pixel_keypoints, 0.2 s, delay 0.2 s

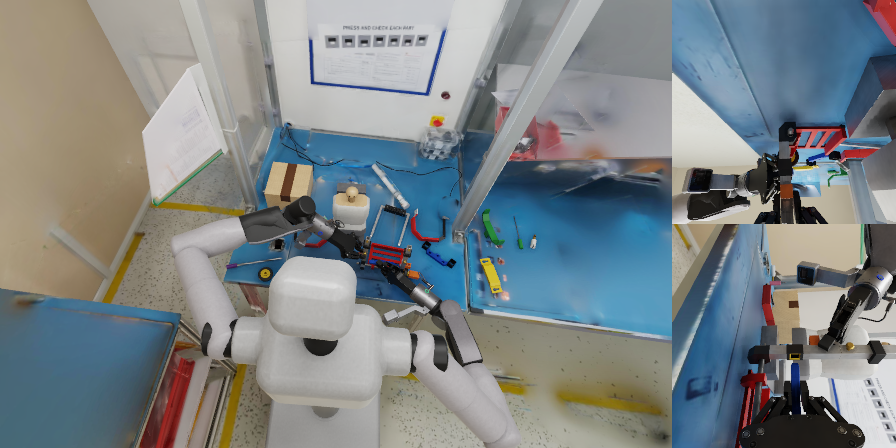R 142 131 1215, -73 -57 38, 3 -58 -81, 10. L 82 95 1187, 75 50 43, 23 -81 54, 14. Camera 1173, 1 -52 -85

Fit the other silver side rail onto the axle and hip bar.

R572594500543562497544557503 L500518499528542496527549502
